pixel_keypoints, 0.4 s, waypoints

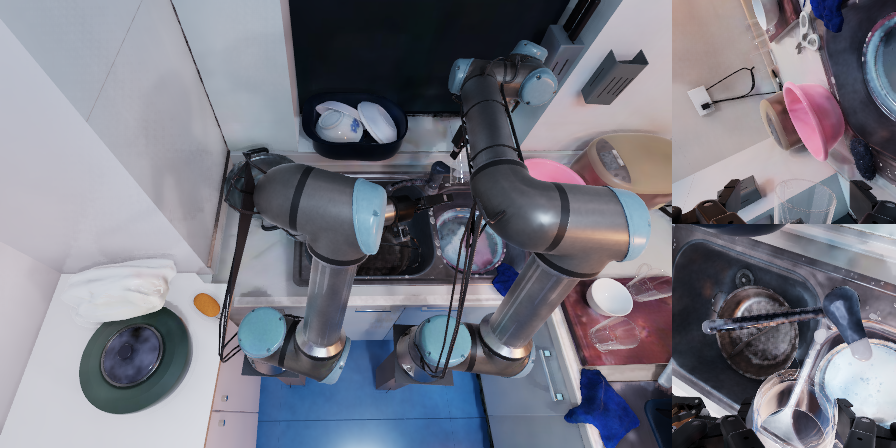R 377 -202 1037, -30 70 66, 87 -10 49, 69. L 302 -66 982, 93 -18 32, -30 13 95, 88. Camera 1004, 1 -48 -87

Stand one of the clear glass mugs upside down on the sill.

R666331545638368591653371552 L569477502595472501617461501
